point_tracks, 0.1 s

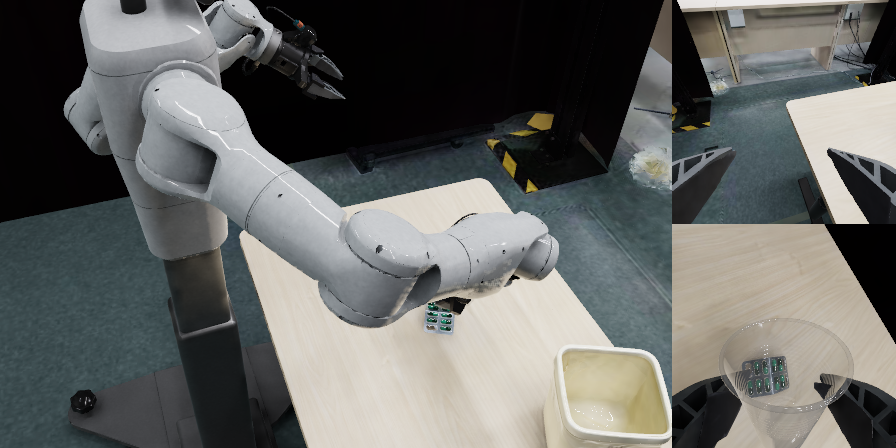R 195 105 1285, -29 27 92, 31 -88 36, 60. L 4 -293 1536, 83 39 40, 3 68 -73, 79. Camera 1083, 0 -73 -68
0: (477.9, 269.0, 1.175)
1: (440.2, 303.9, 1.271)
2: (451.7, 263.1, 1.300)
10: (289.7, 58.4, 1.487)
11: (338.7, 98.8, 1.500)
12: (337.1, 73.5, 1.572)

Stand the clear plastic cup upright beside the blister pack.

0: (471.2, 273.3, 1.183)
1: (428.3, 301.0, 1.281)
2: (445.8, 263.5, 1.307)
